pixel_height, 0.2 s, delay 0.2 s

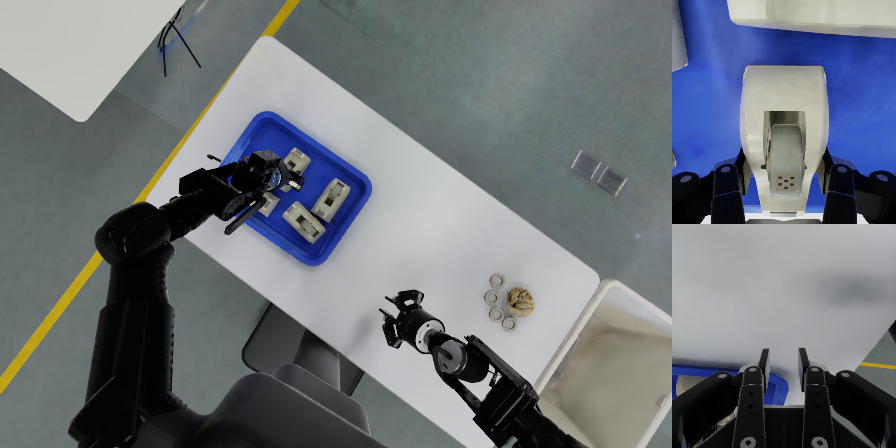R 124 874 -166, -37 91 19, -45 0 -90, 29. L -126 970 181, 19 94 27, -82 0 57, 49. Camera 1003, 0 100 3, 100 0 0

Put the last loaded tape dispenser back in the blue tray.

R388306129500500500501 L289169033501500500517
